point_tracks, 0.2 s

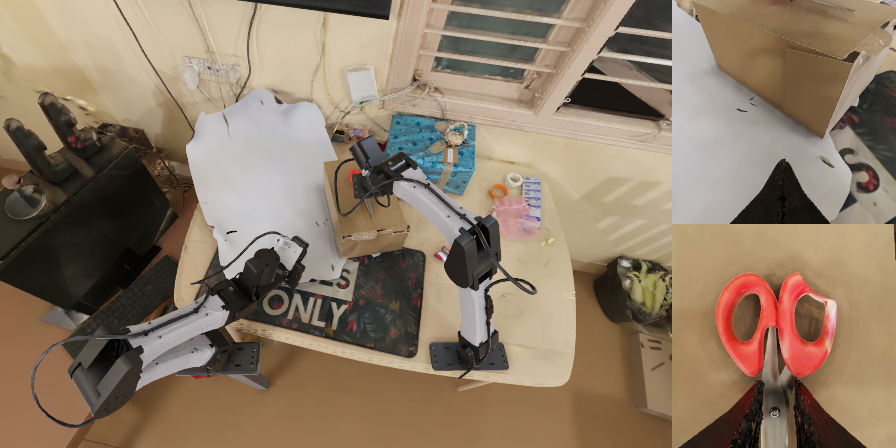R 86 -102 1003, -10 3 99, 98 -14 11, 22. L -86 79 927, 54 -37 75, 78 55 -29, 0. Camera 977, 2 -50 -87
0: (375.1, 182.3, 0.884)
1: (359.0, 189.6, 1.001)
2: (373.1, 187.7, 1.005)
10: (272.8, 275.6, 0.837)
11: (306.4, 256.1, 0.924)
12: (300.7, 251.7, 0.930)

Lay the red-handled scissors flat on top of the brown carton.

0: (375.3, 182.8, 0.885)
1: (360.2, 189.8, 1.003)
2: (372.3, 188.2, 1.006)
10: (272.8, 275.6, 0.837)
11: (306.3, 256.1, 0.925)
12: (300.7, 251.7, 0.930)
